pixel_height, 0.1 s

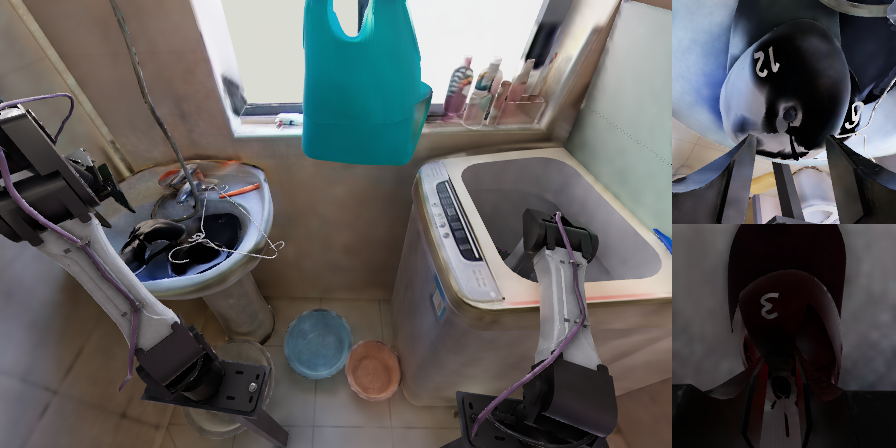R 452 893 457, 15 91 40, 98 -7 -21, 23. L -535 453 476, 3 95 32, 80 -21 55, 57. Camera 1034, -3 73 69, 100 3 0

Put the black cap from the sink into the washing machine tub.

R479305141499500500477 L125221558500502499501
